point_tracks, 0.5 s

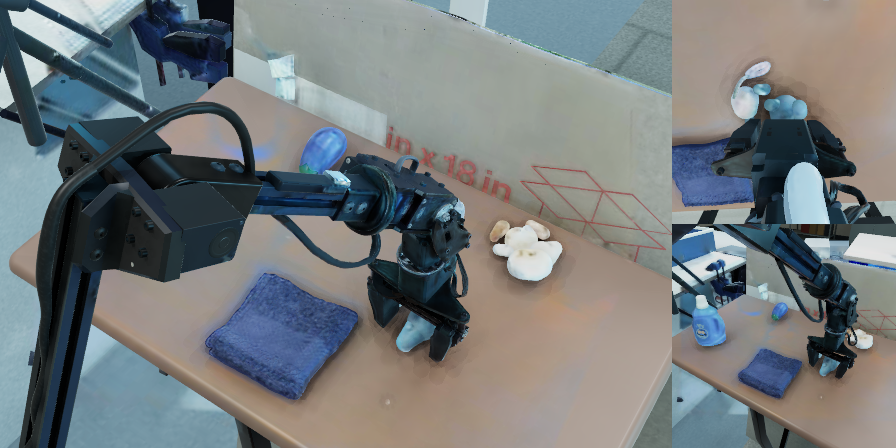R 68 92 791, 1 69 72, 78 45 -44, 50. Camera 655, 0 -69 -72
0: (421.1, 235.4, 0.704)
1: (381.8, 308.5, 0.806)
2: (446.0, 347.7, 0.775)

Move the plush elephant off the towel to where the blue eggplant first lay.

0: (424.9, 208.8, 0.684)
1: (383.3, 287.3, 0.786)
2: (449.7, 327.3, 0.755)
